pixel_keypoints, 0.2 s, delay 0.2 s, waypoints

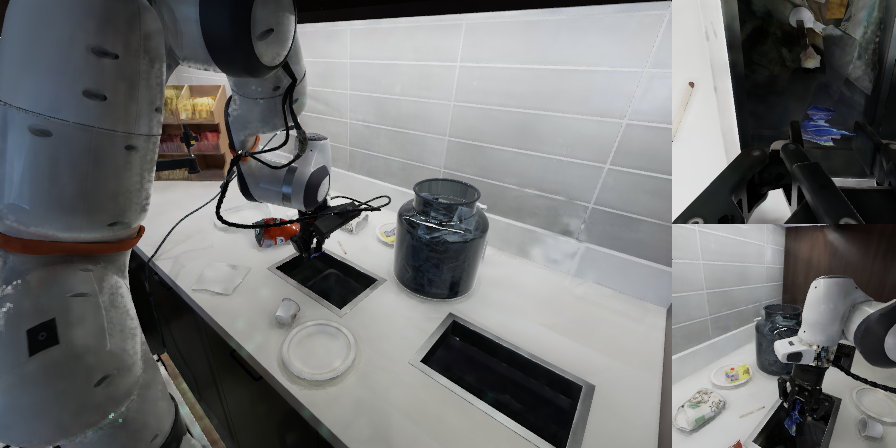R -64 82 919, -4 79 62, -70 42 -58, 43. Camera 570, -1 -87 -49

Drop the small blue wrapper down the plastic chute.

R478494503480543487475549512
